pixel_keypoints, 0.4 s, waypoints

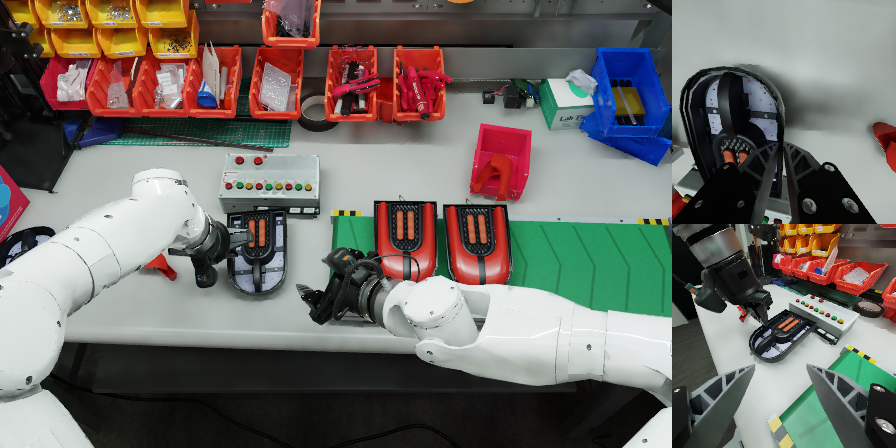R -35 89 977, -62 -15 77, 65 -64 40, 60. L -203 54 1084, 14 27 95, -98 16 9, 3. Camera 965, -4 -56 -83

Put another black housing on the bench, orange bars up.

R526604500463603500495555500 L371523500383549501404543499
